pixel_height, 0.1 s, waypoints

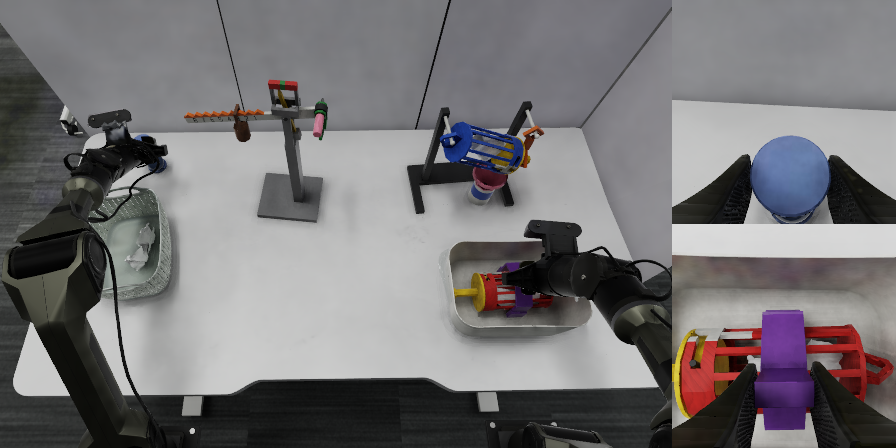R 340 746 283, -2 93 38, 100 1 5, 28. L -420 769 592, -5 65 76, 100 0 7, 41. Camera 857, 0 89 46, 100 0 0

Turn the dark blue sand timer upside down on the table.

R528279106497502500472 L142144089500502500459
